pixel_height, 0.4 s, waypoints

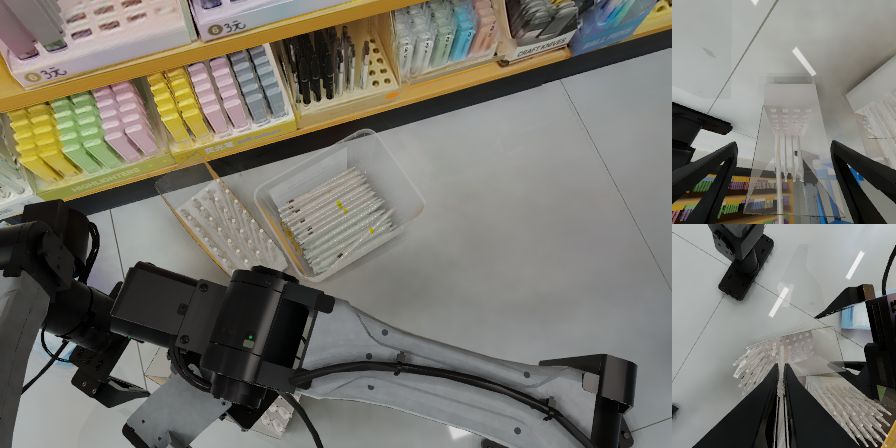R -124 581 6, -32 91 -25, -75 -9 66, 8. L -215 670 51, 41 88 -23, 44 4 90, 98. Camera 792, 0 95 31, 100 0 0

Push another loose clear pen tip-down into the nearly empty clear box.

R219388201502500498492 L169351124503499499501
